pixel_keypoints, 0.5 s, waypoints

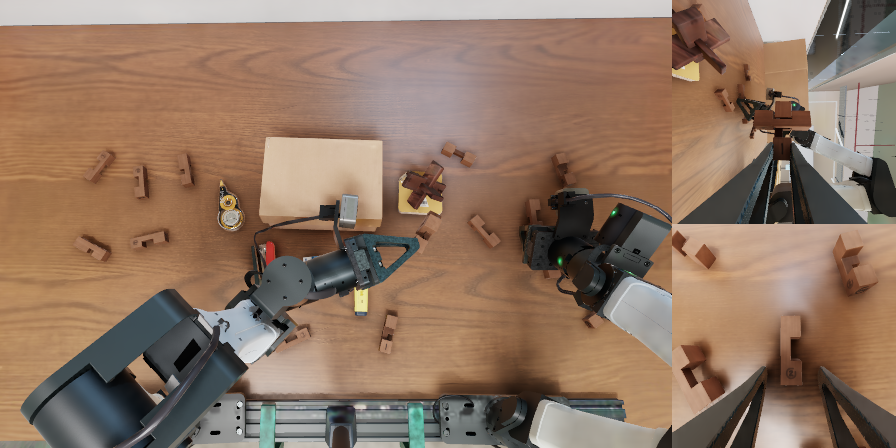R 364 14 706, -1 -33 94, 100 -1 0, 53. L 104 32 552, 95 -32 6, 0 -21 -98, 17. Camera 705, -1 -25 -97

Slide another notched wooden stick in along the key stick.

R741552495694510496710509495 L493576502574532515572536485
